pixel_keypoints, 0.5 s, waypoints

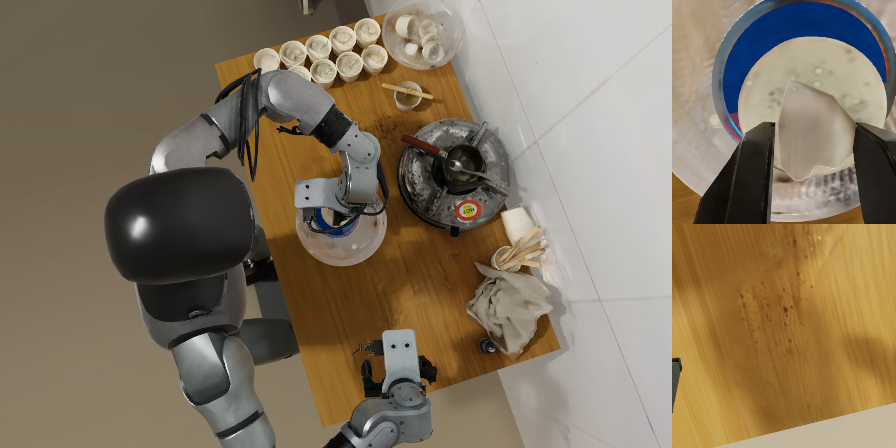R 98 233 859, -2 -17 99, 100 -5 1, 80. L 5 -30 955, -18 17 97, 3 -98 18, 27. Camera 1044, -1 -17 -99

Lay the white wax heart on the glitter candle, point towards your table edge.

R569759500527708500589703500 L515457513503464510502491513
